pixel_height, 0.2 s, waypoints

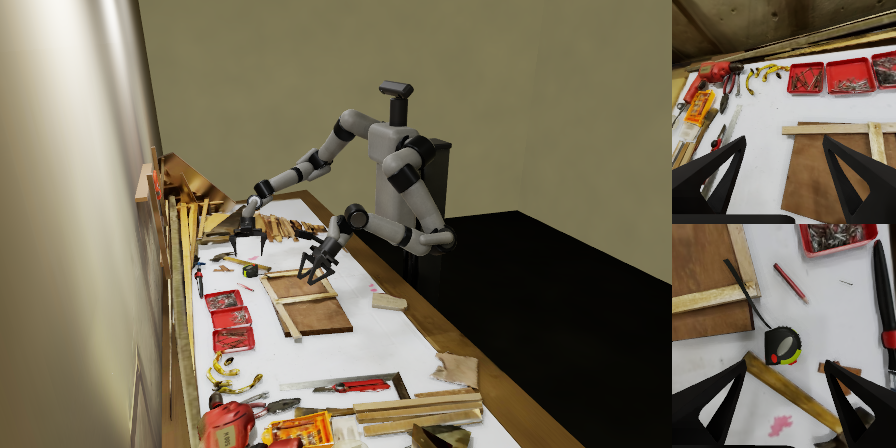R -321 742 1716, 5 91 -41, -99 0 -12, 89. L -85 641 1306, -61 66 -44, -38 25 89, 89. Base. Camera 821, 0 34 94, 100 0 0

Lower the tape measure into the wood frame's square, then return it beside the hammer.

R248255076501495499500 L306278180 B500500500
